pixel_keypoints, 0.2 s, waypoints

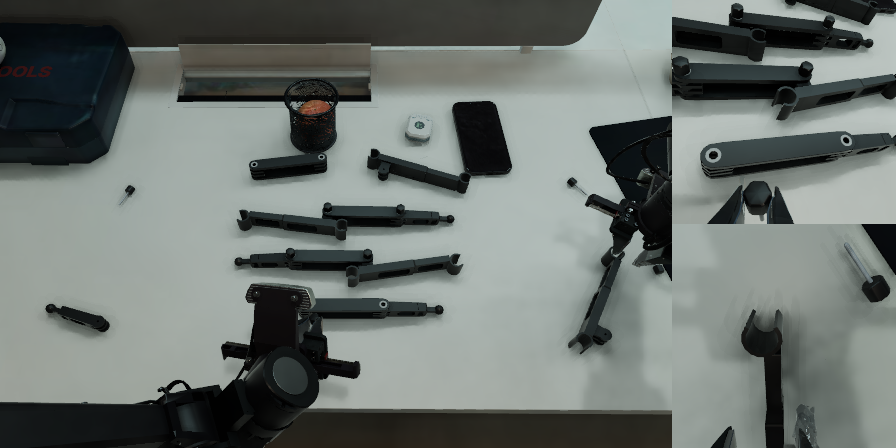R 408 46 732, 0 52 86, 85 46 -28, 25. L -30 129 672, 33 -40 86, 94 7 -33, 12. Camera 724, -1 -52 -85

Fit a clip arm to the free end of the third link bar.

R836482499772539500807563497 L481737535537648510524637503
